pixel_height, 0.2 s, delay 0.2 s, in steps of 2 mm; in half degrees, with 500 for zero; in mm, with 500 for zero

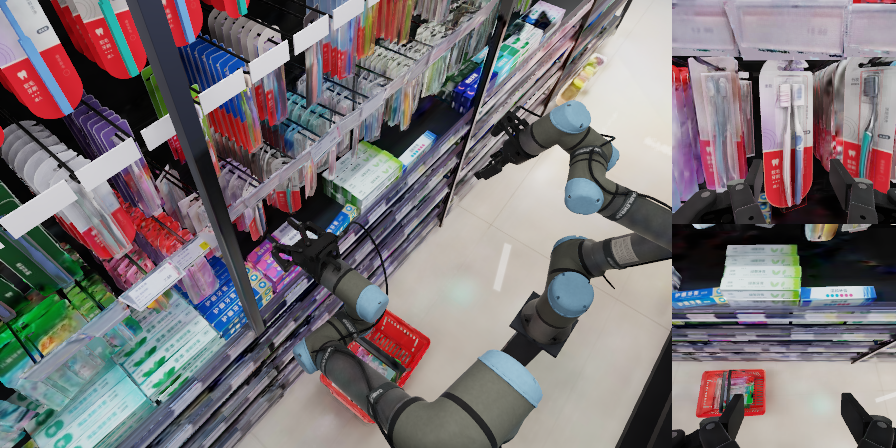R 419 975 888, -38 87 31, 65 1 76, 88. L -142 936 647, -72 0 69, 69 0 72, 63. Camera 2054, 0 82 58, 100 0 0

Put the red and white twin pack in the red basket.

L278227559501493501499
